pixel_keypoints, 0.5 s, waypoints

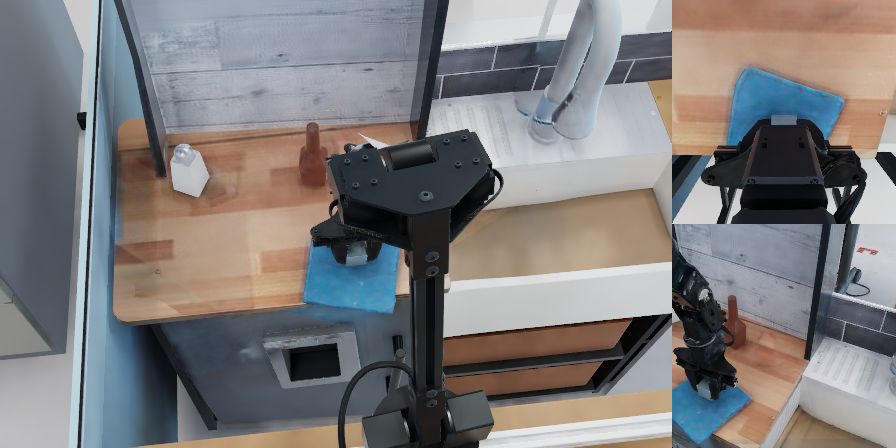R 22 30 932, 0 50 87, 99 -12 7, 24. Camera 849, 0 -50 -87

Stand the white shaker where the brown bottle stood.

R520462503485551501550540503
